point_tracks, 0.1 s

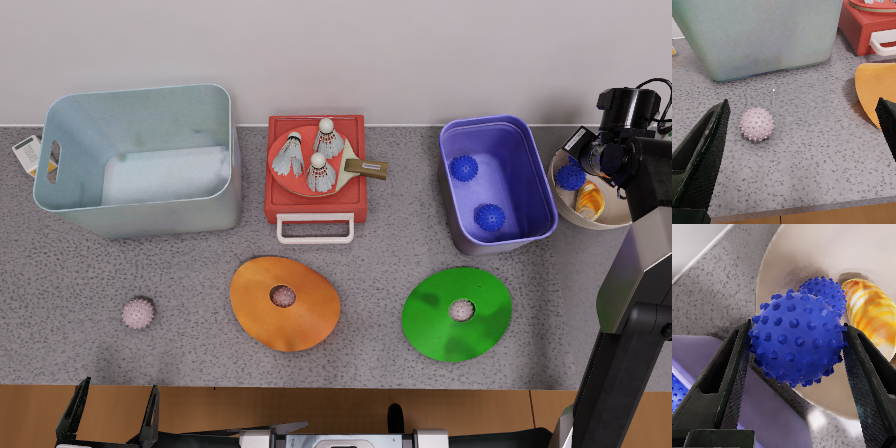R 446 -122 819, 26 -16 95, 77 64 -10, 54. L -307 240 650, 9 -89 45, 99 12 2, 95. Camera 873, 0 -36 -93
0: (606.0, 157.2, 0.705)
1: (568.7, 142.7, 0.823)
2: (602.6, 168.5, 0.816)
10: (90.6, 490.7, 0.596)
11: (159.8, 397.8, 0.652)
12: (78.3, 388.9, 0.649)

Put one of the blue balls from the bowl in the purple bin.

0: (576.9, 153.5, 0.666)
1: (543.4, 141.4, 0.782)
2: (568.4, 157.6, 0.779)
